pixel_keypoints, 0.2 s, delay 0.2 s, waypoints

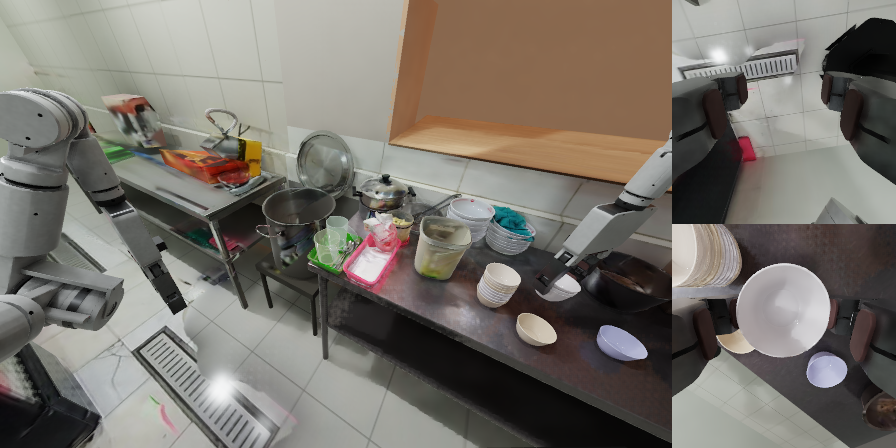R 654 185 686, -3 80 60, 97 -12 20, 82. L -446 194 614, 2 85 53, 76 33 -56, 102. Base. Camera 673, 1 -81 -59

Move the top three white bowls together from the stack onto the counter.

R753586550715628547738619542 L315557500 B500500495
